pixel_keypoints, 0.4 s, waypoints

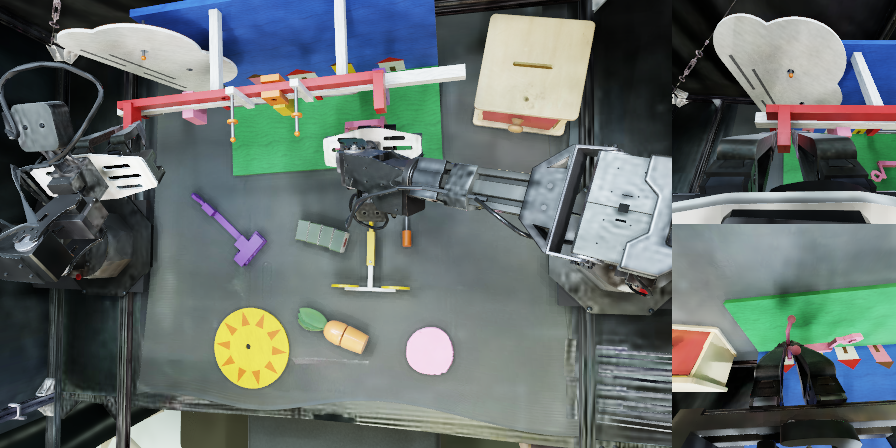R 81 -153 817, 25 -35 90, -97 -3 26, 5. L -272 -125 640, 11 -74 66, 97 -5 -23, 12. Camera 875, -23 -5 -97

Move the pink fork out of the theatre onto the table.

R506402496524395507512393503 L257454500303359502290360498
